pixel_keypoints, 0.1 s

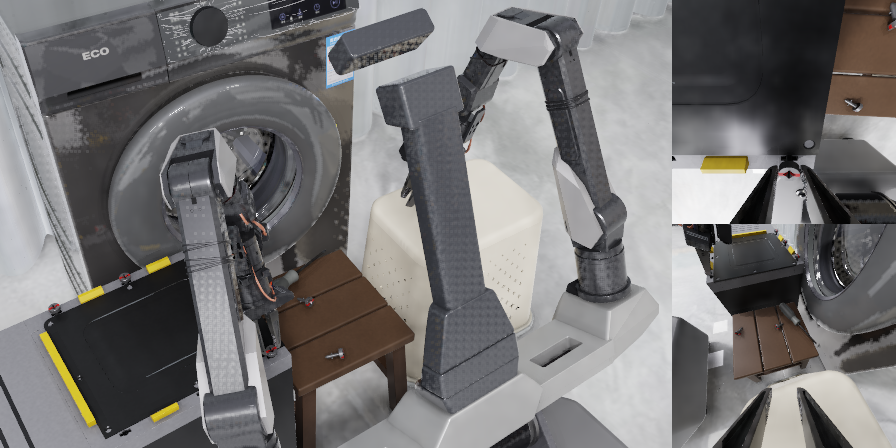R 139 -50 1543, -45 74 50, -27 -65 71, 19. L -110 202 1349, 23 90 38, 82 -38 42, 17. Camera 1467, 0 -74 -67

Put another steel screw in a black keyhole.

R605387500576470500569452500 L415590502440680498429688503
